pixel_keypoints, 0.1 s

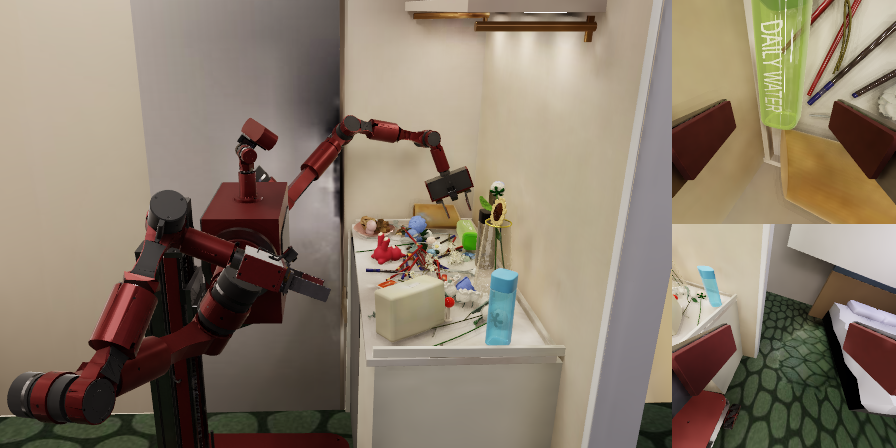R -31 115 1119, 92 35 14, 13 6 -99, 92. L 452 -49 2309, 37 89 28, -93 35 14, 76. Base. Head 22 38. Camera 856, 0 -94 -34

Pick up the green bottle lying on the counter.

R420561500480589500486604500 L612437500612487499634475500 B500500500
